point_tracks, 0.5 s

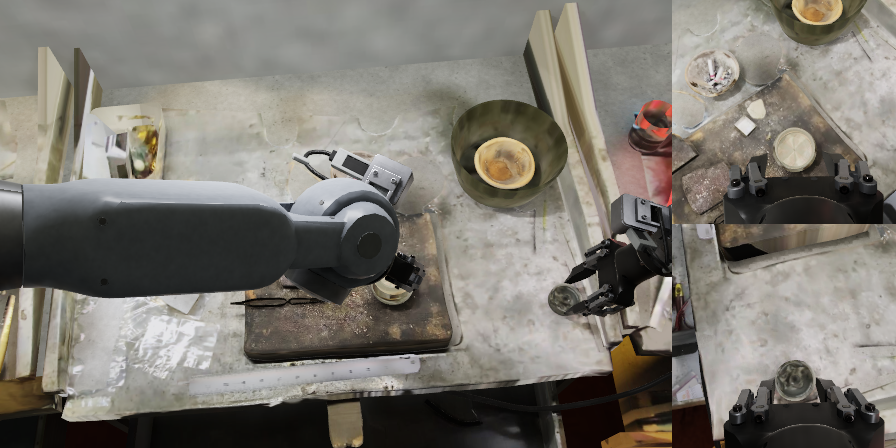R 341 107 891, -28 42 86, 15 -87 47, 46. L 70 56 812, 23 17 96, 86 43 -28, 64. Camera 864, -4 -48 -87
0: (626.7, 267.6, 0.788)
1: (570.3, 318.3, 0.876)
2: (569.0, 276.5, 0.907)
10: (373.2, 255.6, 0.697)
11: (416.8, 280.6, 0.800)
12: (361.4, 252.4, 0.824)

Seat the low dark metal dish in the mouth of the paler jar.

0: (636.0, 255.6, 0.753)
1: (575.9, 294.3, 0.852)
2: (575.4, 281.3, 0.862)
10: (329.5, 259.5, 0.687)
11: (381.5, 279.0, 0.791)
12: (326.3, 250.5, 0.814)
